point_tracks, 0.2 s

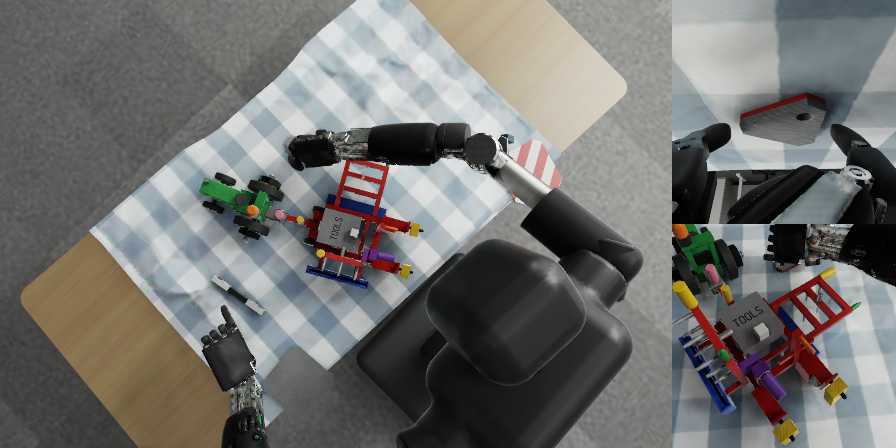R -73 -177 1112, -40 -35 85, -75 66 -8, 75, tips 14 -1 146, -3 96 141, -2 40 81, -17 39 79, -33 39 78. L -215 183 946, -23 -58 78, -7 -79 -61, 41, tips 6 21 147, 21 85 138, 14 40 79, 28 40 75, 44 41 72. Camera 1104, 0 -10 -99
0: (323.8, 159.6, 1.010)
1: (319.8, 134.2, 1.116)
2: (288.9, 160.9, 1.109)
3: (0.014, -0.001, 0.146)
4: (-0.003, 0.096, 0.141)
5: (-0.002, 0.040, 0.081)
6: (-0.017, 0.039, 0.079)
7: (-0.033, 0.039, 0.078)
10: (230.5, 366.7, 0.853)
11: (223.4, 306.5, 0.928)
12: (230.0, 327.4, 0.965)
13: (0.006, 0.021, 0.147)
14: (0.021, 0.085, 0.138)
15: (0.014, 0.040, 0.079)
16: (0.028, 0.040, 0.075)
17: (0.044, 0.041, 0.072)

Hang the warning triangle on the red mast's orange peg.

0: (323.5, 159.6, 1.014)
1: (319.0, 134.8, 1.120)
2: (289.3, 160.4, 1.113)
10: (230.5, 366.8, 0.853)
11: (223.1, 305.5, 0.926)
12: (230.3, 328.3, 0.967)
